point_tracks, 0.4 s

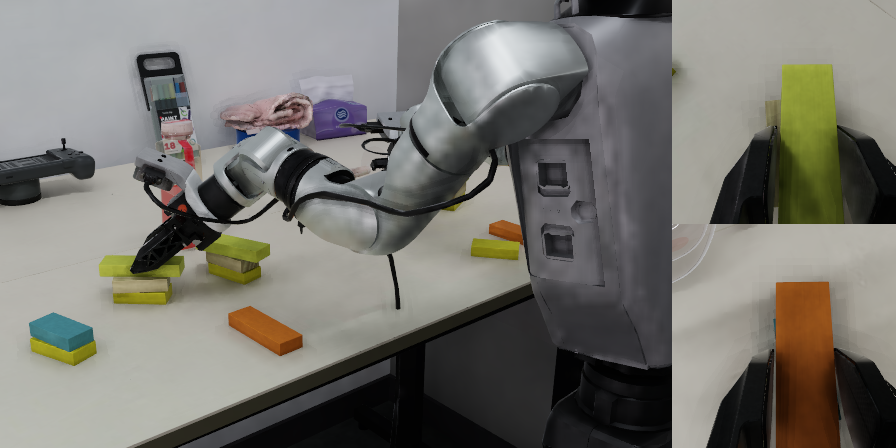R 81 -40 1173, -20 45 87, 96 -9 27, 28. L -214 39 905, -78 59 22, 1 -33 94, 28. Camera 386, 0 -94 -34
0: (415.9, 152.0, 1.068)
1: (376.1, 197.4, 1.166)
2: (407.6, 194.7, 1.179)
10: (224.2, 194.8, 0.878)
11: (148.4, 251.2, 0.927)
12: (138.3, 267.4, 0.882)

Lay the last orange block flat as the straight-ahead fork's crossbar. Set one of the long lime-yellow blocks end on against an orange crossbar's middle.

0: (421.8, 124.8, 1.052)
1: (387.1, 172.3, 1.152)
2: (400.0, 170.9, 1.158)
10: (226.6, 174.4, 0.858)
11: (148.5, 234.9, 0.901)
12: (142.6, 241.1, 0.882)
